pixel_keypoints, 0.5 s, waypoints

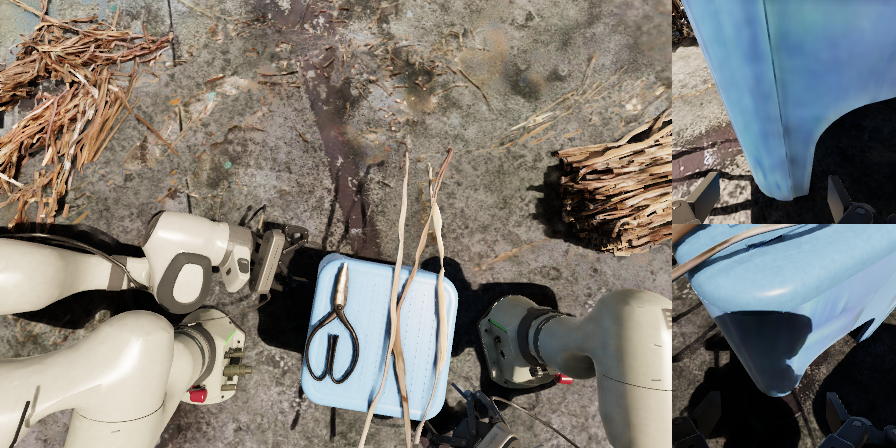R 207 360 673, -43 -35 83, 70 -71 7, 88. L -54 93 785, 79 25 56, -33 94 4, 88. Camera 861, 3 -7 -100

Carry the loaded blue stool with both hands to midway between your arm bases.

R661863481592813484631750485 L416534471458581473471519474
